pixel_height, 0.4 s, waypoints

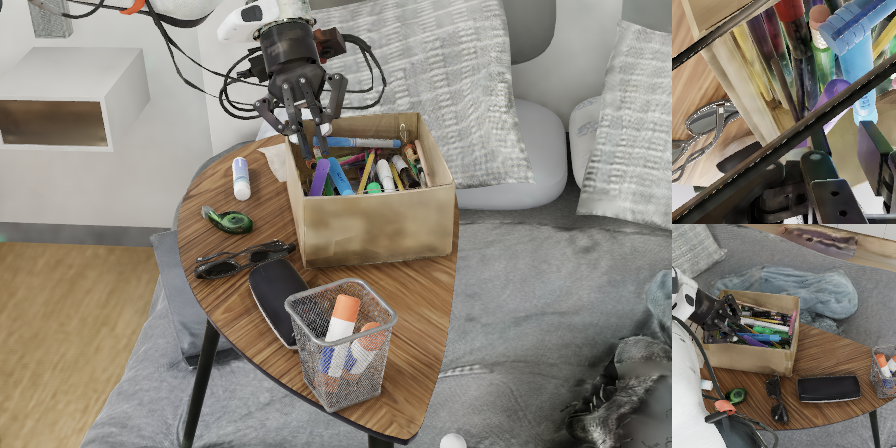R -33 709 1373, 24 73 -64, 93 -37 -7, 23. Camera 820, 0 52 86, 100 1 0

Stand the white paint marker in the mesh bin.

R322115151519489503493
